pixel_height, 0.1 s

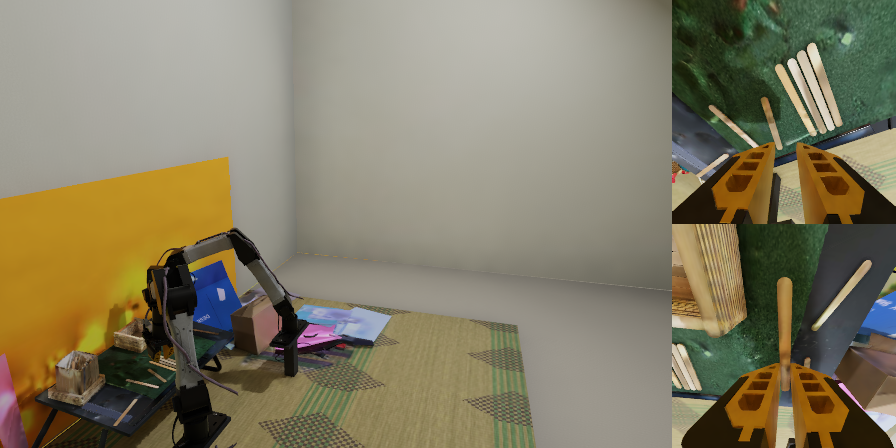R -599 767 1558, -9 99 7, 15 -6 99, 8. L -573 787 1319, -13 99 6, 72 5 69, 20. Camera 855, 0 25 97, 100 0 0

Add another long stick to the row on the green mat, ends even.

R184317104500503504497 L156360075501522503499
